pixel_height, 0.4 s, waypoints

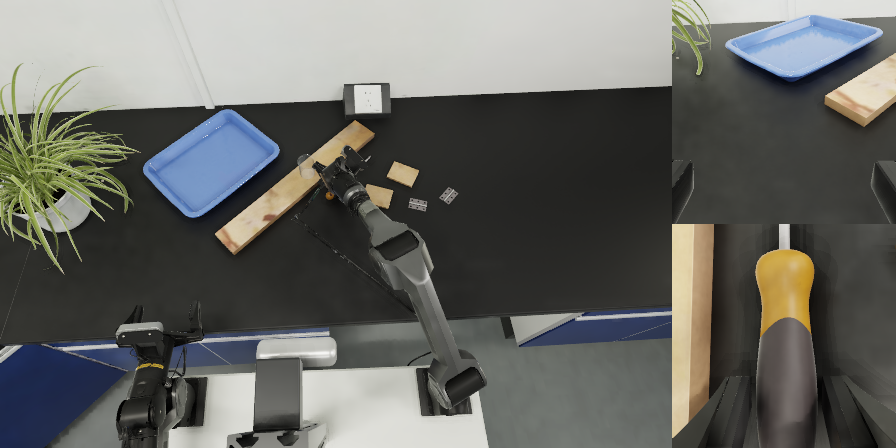R 3 948 618, 3 91 42, 76 26 -60, 29. L -363 845 242, -11 31 94, 99 6 9, 97. Camera 968, 0 88 47, 100 0 0

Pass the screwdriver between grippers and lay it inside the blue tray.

R337186039500500500480 L167308126500501504465
